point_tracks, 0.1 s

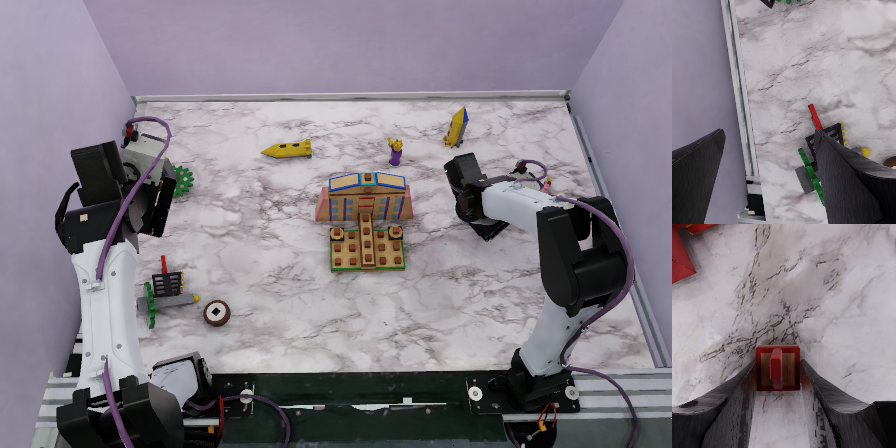R 344 2 1062, 60 5 80, 51 74 -43, 31. L -353 -23 844, -19 -24 95, 93 26 25, 65. Camera 944, 0 -50 -87
0: (470.6, 222.1, 0.967)
1: (483.7, 216.6, 1.073)
2: (498.6, 233.5, 1.051)
10: (119.3, 227.9, 0.730)
11: (160.6, 217.2, 0.854)
12: (110.7, 204.3, 0.833)

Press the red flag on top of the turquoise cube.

0: (470.7, 221.4, 0.964)
1: (488.5, 220.9, 1.064)
2: (494.3, 227.6, 1.055)
10: (119.2, 227.8, 0.729)
11: (160.7, 217.3, 0.854)
12: (110.6, 204.2, 0.833)
